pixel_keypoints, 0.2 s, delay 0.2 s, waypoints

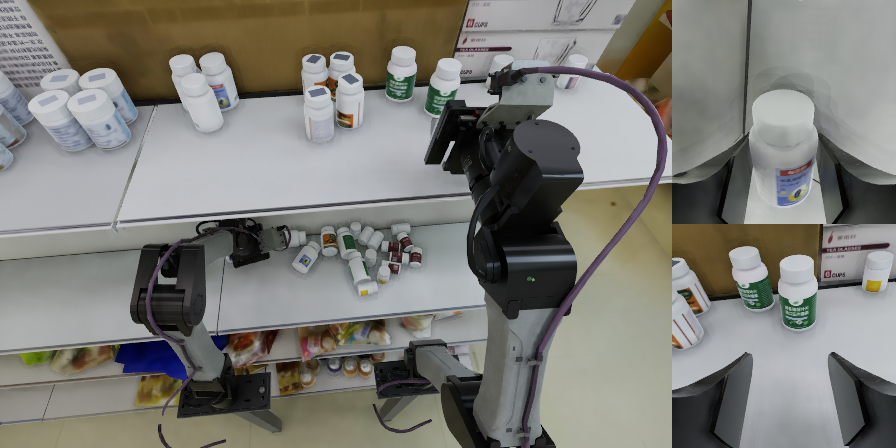R 179 -147 513, -4 -85 53, 100 0 7, 63. L -271 78 1029, 9 13 99, 27 95 -15, 49. Camera 911, -1 -57 -82

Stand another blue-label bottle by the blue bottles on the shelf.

R662527387608404392671408395 L389541471408551477405538471
